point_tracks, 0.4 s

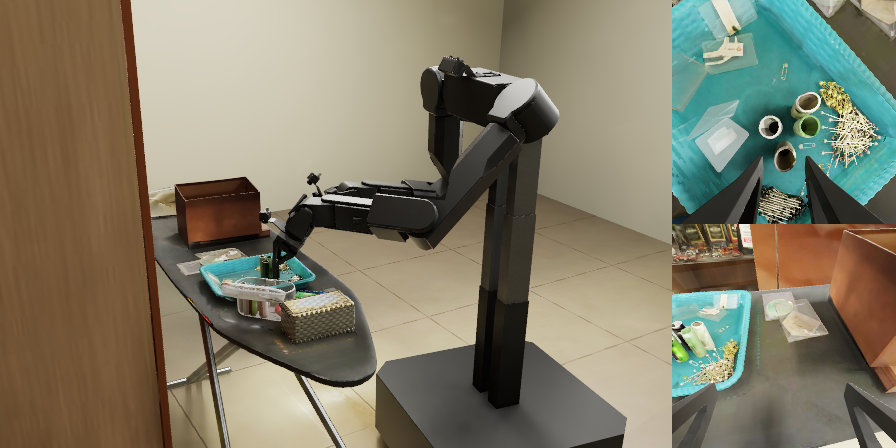R -113 -16 2132, -88 44 -16, -32 -31 90, 99. L -153 95 1951, -49 76 43, 26 -35 90, 33. Camera 823, 0 -94 -34
0: (333.7, 200.7, 2.152)
1: (302.9, 224.9, 2.079)
2: (291.9, 212.6, 2.186)
10: (299.6, 225.7, 1.899)
11: (281.6, 255.9, 1.974)
12: (275.2, 263.7, 1.927)

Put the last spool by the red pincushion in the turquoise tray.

10: (306.5, 211.3, 1.889)
11: (281.9, 240.5, 1.957)
12: (277.9, 248.1, 1.908)
